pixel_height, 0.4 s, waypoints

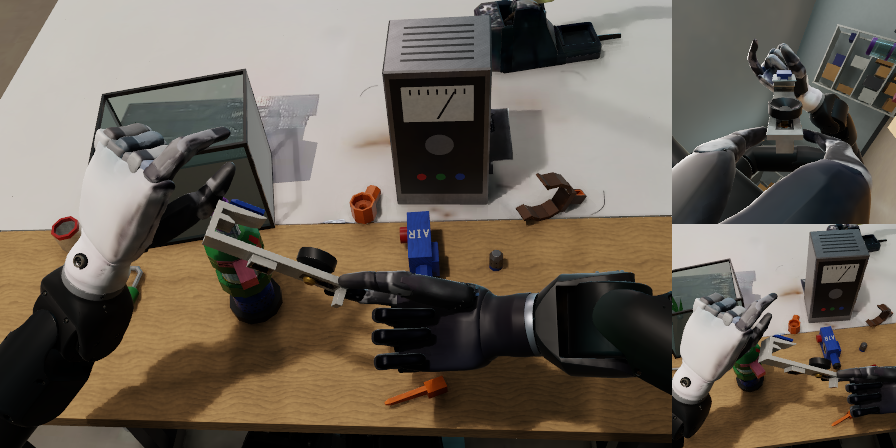R -70 500 347, -86 -49 16, -40 83 39, 31, tips -19 74 181, -21 130 190, -26 87 129, -44 91 126, -64 96 121. L -154 400 421, 88 5 48, 14 -98 -15, 38, tips 10 93 158, 9 159 163, 19 114 109, 37 109 105, 54 114 103. Camera 710, -11 76 64, 99 14 0

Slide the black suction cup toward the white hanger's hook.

R307297204506491503469 L224156309500500500505t500500500r500500500
